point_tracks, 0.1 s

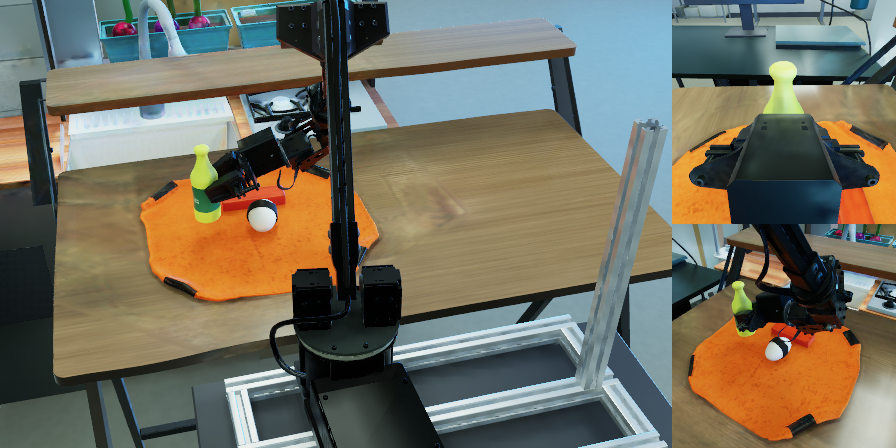R -154 -50 1074, -92 40 2, -23 -56 80, 30. Camera 661, 0 -82 -58
0: (300.8, 145.9, 1.072)
1: (215.7, 194.9, 1.054)
2: (211.2, 174.2, 1.094)

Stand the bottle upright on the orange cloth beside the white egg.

0: (298.2, 154.7, 1.077)
1: (212.6, 200.7, 1.061)
2: (208.9, 184.2, 1.093)
